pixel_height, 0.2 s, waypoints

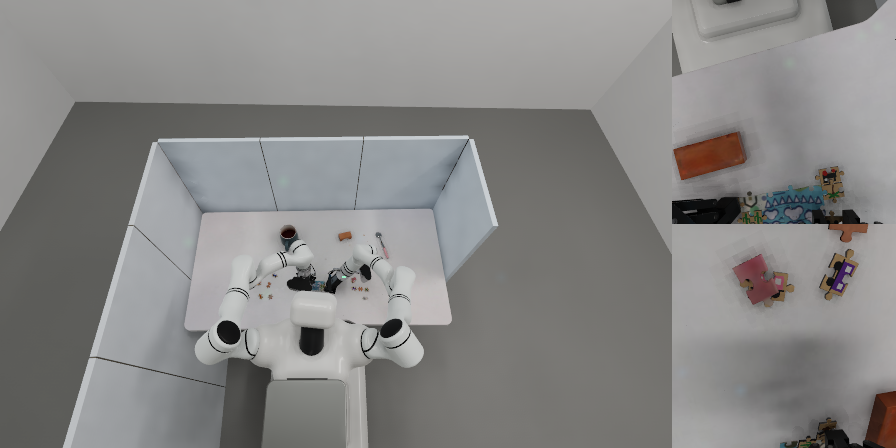R -17 1418 471, -47 86 -17, 5 -17 -98, 0. L -103 1393 496, 0 100 0, -97 0 23, 19. Camera 1430, 2 87 50, 100 -2 0

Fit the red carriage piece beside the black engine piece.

R326290012500500500500 L309283037500484501495
